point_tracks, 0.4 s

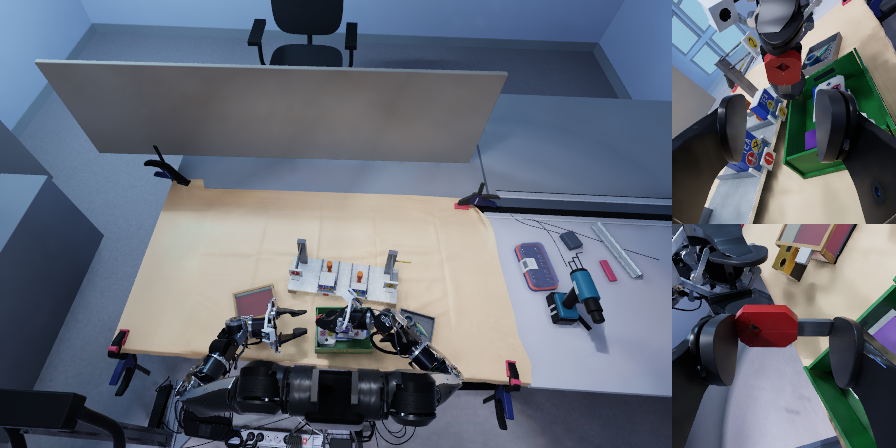R -37 287 1137, -92 6 39, 39 -8 92, 61. L -98 291 1131, 100 -8 1, 8 100 6, 47. Camera 1255, 1 -55 -83
0: (361.4, 321.0, 1.090)
1: (317.9, 323.8, 1.100)
2: (329.3, 315.4, 1.175)
10: (263.3, 324.7, 1.130)
11: (304.3, 332.3, 1.132)
12: (302.4, 310.4, 1.129)

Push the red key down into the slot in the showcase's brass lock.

0: (361.0, 320.5, 1.089)
1: (318.2, 322.9, 1.103)
2: (328.0, 315.6, 1.168)
10: (264.9, 324.6, 1.130)
11: (305.9, 332.1, 1.132)
12: (304.0, 310.4, 1.128)
